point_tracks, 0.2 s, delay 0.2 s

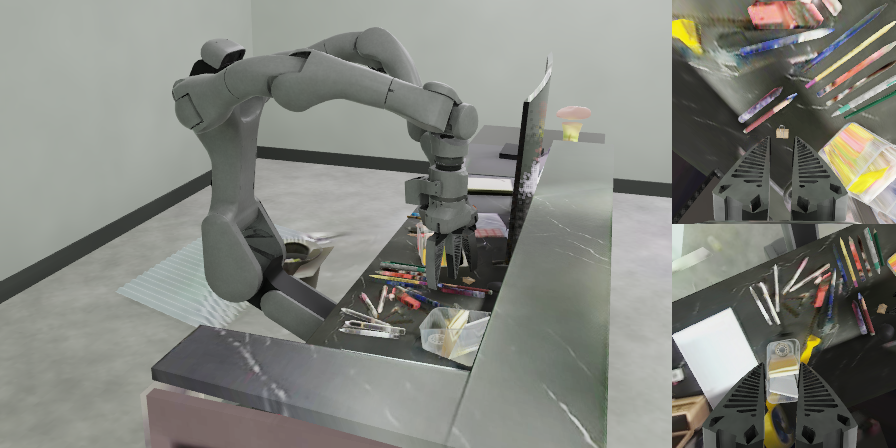R 223 111 1552, 1 94 34, 67 -26 69, 60. L 331 99 1892, 25 88 41, -53 -23 82, 40. Base. Camera 797, 0 -94 -34
0: (445.3, 223.2, 1.511)
1: (431.5, 283.0, 1.524)
2: (453.5, 271.3, 1.580)
10: (457.2, 221.2, 1.844)
11: (458.0, 259.5, 1.917)
12: (473.9, 265.8, 1.868)
base: (0.000, 0.000, 0.000)

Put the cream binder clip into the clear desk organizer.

0: (445.3, 223.2, 1.511)
1: (431.2, 283.2, 1.524)
2: (453.7, 271.2, 1.580)
10: (457.1, 223.1, 1.843)
11: (457.8, 261.2, 1.917)
12: (474.0, 267.6, 1.867)
